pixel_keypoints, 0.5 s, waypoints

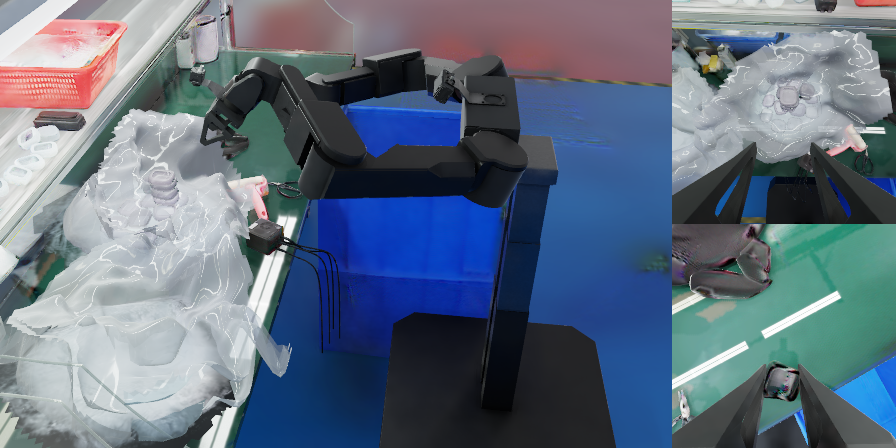R -128 -276 2223, -38 57 72, 59 -45 67, 35. L -261 -188 1598, -64 58 51, 12 -57 81, 61. Camera 1107, 0 -83 -56

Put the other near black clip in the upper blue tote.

R535325534516372534525364531 L408306500379350502369379499
